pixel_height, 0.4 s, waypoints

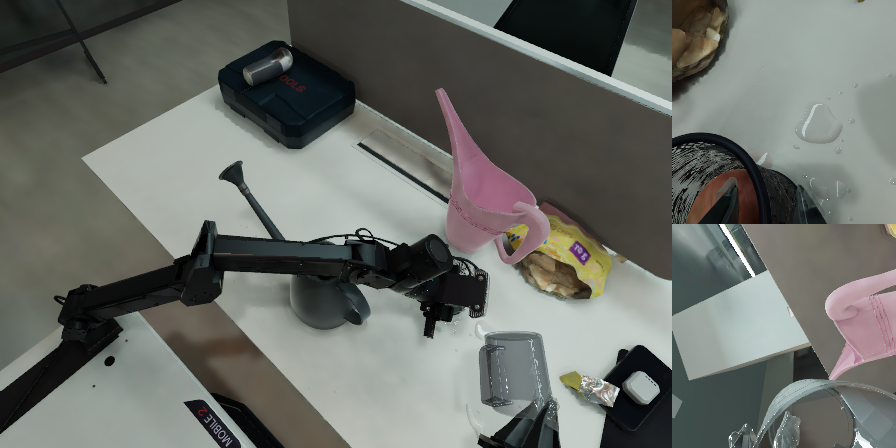R 277 514 69, 48 -18 86, -30 89 35, 11. L 246 646 265, 79 61 2, -23 33 -92, 27. Camera 732, 1 83 56, 100 -1 0

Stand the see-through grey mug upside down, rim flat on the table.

R545404218500500500489 L462296126480495499506
